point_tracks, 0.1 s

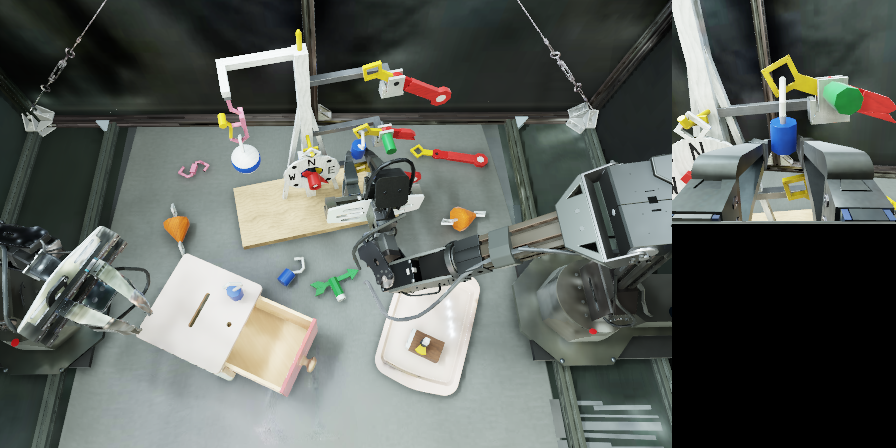R 37 -111 741, -23 -89 40, 97 -16 19, 22. L -234 110 535, 90 41 -16, -44 82 -37, 14. Camera 821, 1 -42 -91
0: (378.1, 220.9, 0.693)
1: (346.4, 157.7, 0.737)
2: (370.8, 154.3, 0.745)
10: (56.1, 273.7, 0.554)
11: (128.4, 330.4, 0.529)
12: (145.8, 304.7, 0.541)

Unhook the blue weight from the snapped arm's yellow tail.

0: (377.5, 216.7, 0.679)
1: (349.6, 151.5, 0.723)
2: (365.6, 150.5, 0.732)
10: (56.3, 273.5, 0.554)
11: (128.5, 330.6, 0.528)
12: (146.3, 304.3, 0.541)
